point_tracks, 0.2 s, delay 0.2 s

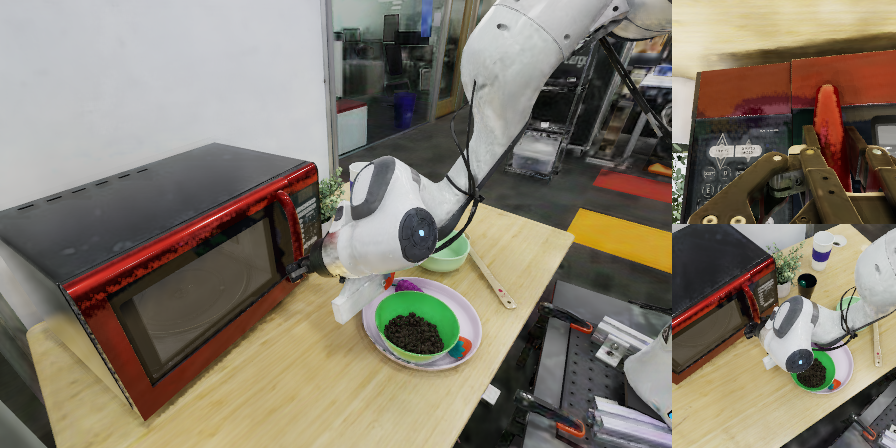R -81 89 693, -55 23 80, -71 37 -59, 25. Camera 554, 0 -85 -53
0: (327.8, 257.4, 0.596)
1: (306.2, 260.8, 0.706)
2: (289.7, 270.3, 0.679)

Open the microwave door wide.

0: (341.6, 266.8, 0.569)
1: (314.2, 270.5, 0.674)
2: (306.5, 274.8, 0.663)
